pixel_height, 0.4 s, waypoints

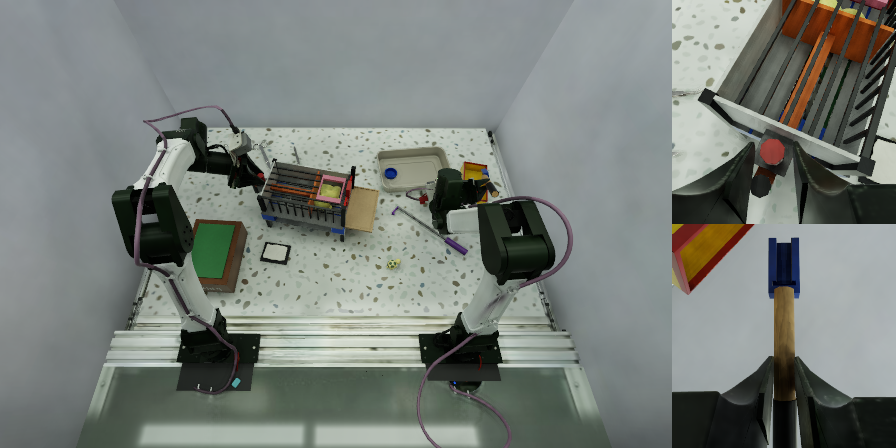R 433 731 545, 72 28 64, -28 -73 63, 16. L -211 700 543, 89 42 19, 21 0 -98, 29. Camera 860, 0 87 49, 100 0 0

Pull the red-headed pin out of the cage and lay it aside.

R488177156508517526484 L261177160500499500471
